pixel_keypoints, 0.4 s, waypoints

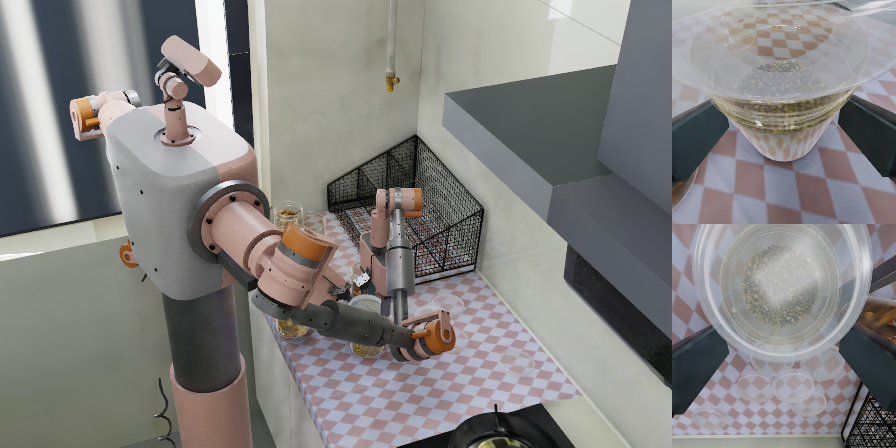R 100 187 1883, 0 82 57, -37 -53 76, 76. L 50 236 1915, 76 65 7, -37 53 -76, 77. Camera 1354, 0 -83 -56

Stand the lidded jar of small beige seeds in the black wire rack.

R544565504550640505535607502 L483597500513661502526627499
